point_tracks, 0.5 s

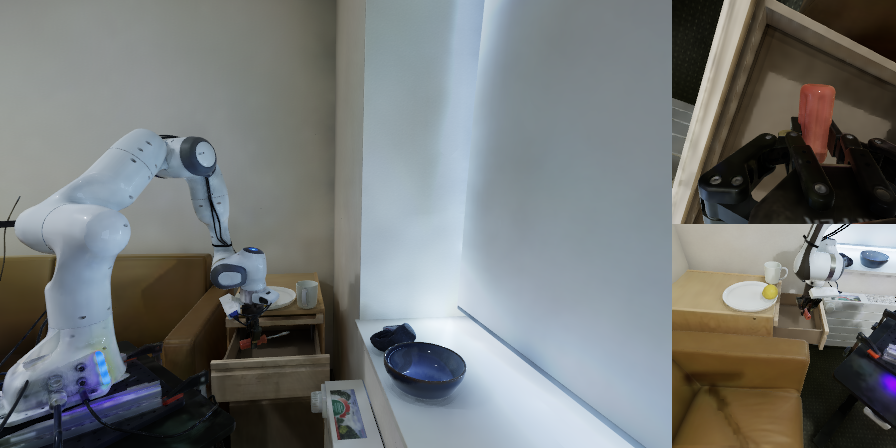R -295 422 1183, -6 98 21, -45 -21 87, 30. Camera 713, 1 -99 -13
0: (253.0, 311.7, 1.157)
1: (254.5, 346.5, 1.161)
2: (251.3, 339.2, 1.204)

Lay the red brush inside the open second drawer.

0: (255.7, 337.9, 1.184)
1: (256.2, 369.3, 1.201)
2: (254.8, 365.9, 1.219)
